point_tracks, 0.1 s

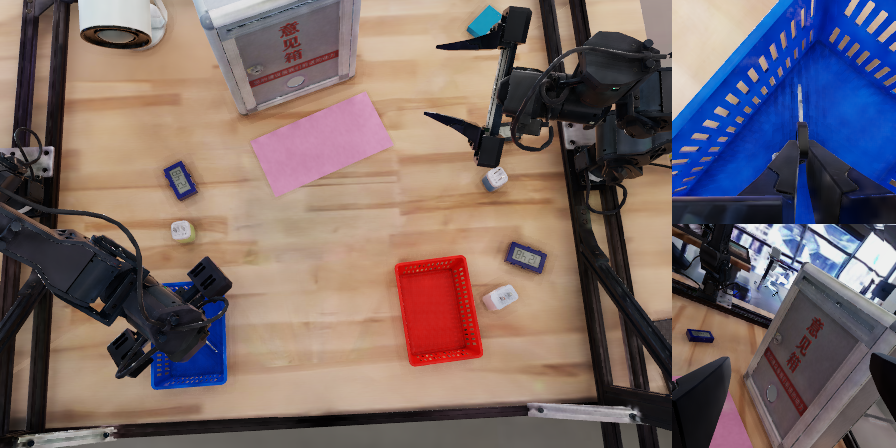R 130 -177 660, -98 -16 11, 12 -95 -29, 76. L -212 163 801, 29 48 83, -72 68 -15, 5. Camera 848, 0 -21 -98
0: (538.2, 95.0, 0.647)
1: (433.3, 120.7, 0.674)
2: (447.1, 42.0, 0.646)
10: (150.3, 302.9, 0.701)
11: (189.9, 337.1, 0.799)
12: (202.1, 325.6, 0.803)

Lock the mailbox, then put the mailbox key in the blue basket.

0: (538.2, 95.0, 0.647)
1: (433.3, 121.1, 0.674)
2: (447.1, 41.7, 0.646)
10: (150.2, 303.2, 0.702)
11: (187.1, 339.8, 0.799)
12: (205.1, 322.6, 0.804)
